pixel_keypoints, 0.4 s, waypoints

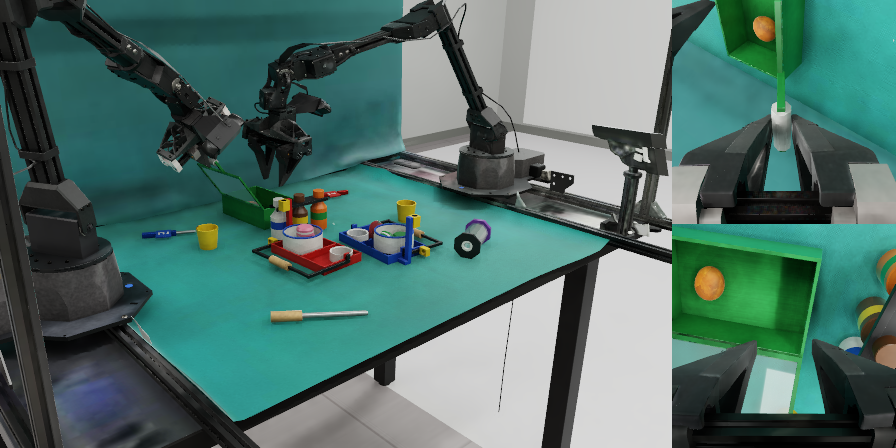R -125 -100 1296, -8 89 45, 78 34 -53, 38. L -248 -127 1241, 18 53 83, -58 74 -34, 11. Camera 463, 0 -94 -35

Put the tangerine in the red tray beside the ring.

R423358547409427550428445546 L351343500371409502377398498
